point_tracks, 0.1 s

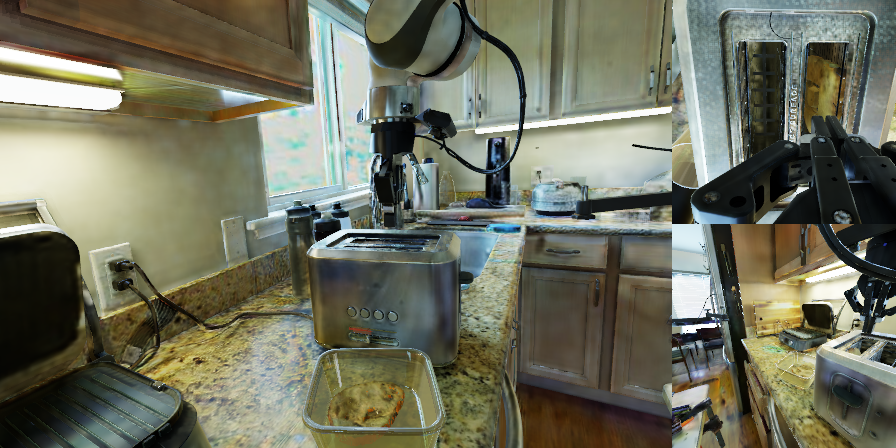R 96 -8 584, 0 99 14, -40 13 -90, 6. Camera 341, -8 -98 -17
0: (391.9, 150.3, 0.567)
1: (392.4, 218.8, 0.596)
2: (388.6, 220.6, 0.572)

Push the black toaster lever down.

0: (459.3, 140.7, 0.526)
1: (442.6, 212.7, 0.564)
2: (441.3, 214.4, 0.546)
